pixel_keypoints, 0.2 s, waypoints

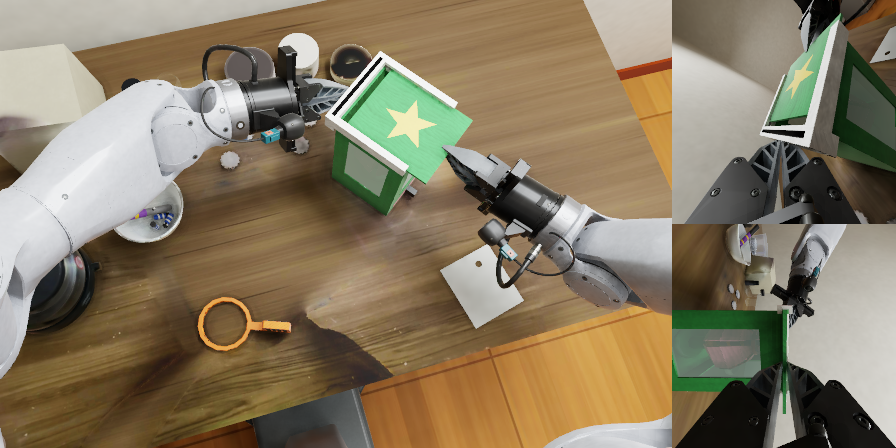R 153 -97 726, -79 -60 15, 4 -28 -96, 4. L 10 -188 747, 87 -28 39, -4 76 64, 0. Camera 870, 4 -28 -96

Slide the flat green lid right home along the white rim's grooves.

R682468501605394498609384504 L429323499508309499509289499
